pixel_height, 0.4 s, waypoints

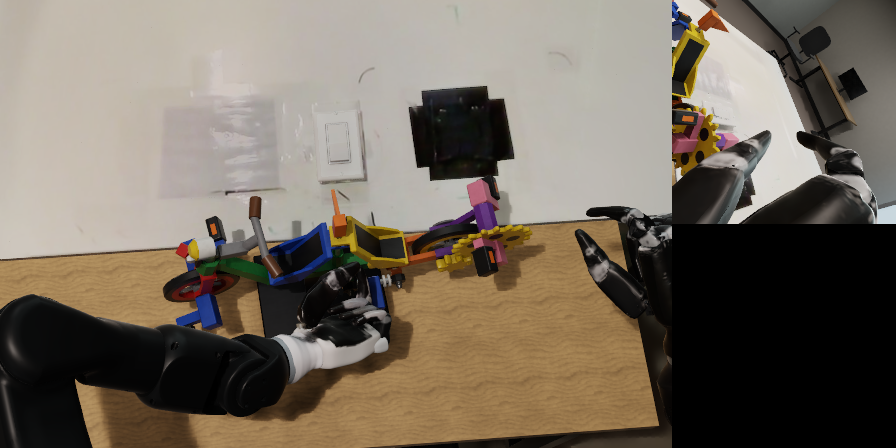R 252 792 301, -76 15 64, 28 -80 53, 19, tips 15 90 168, 13 127 188, 6 91 124, -8 97 116, -31 110 118. L 27 967 313, 33 -8 94, 67 72 -18, 0, tips -10 105 160, -12 135 166, -3 110 116, 11 112 111, 35 114 109. Camera 1118, 0 94 35, 100 0 0

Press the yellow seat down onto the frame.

R585223325500500500505t500500500i500499500 L360260149501501505500t500500500
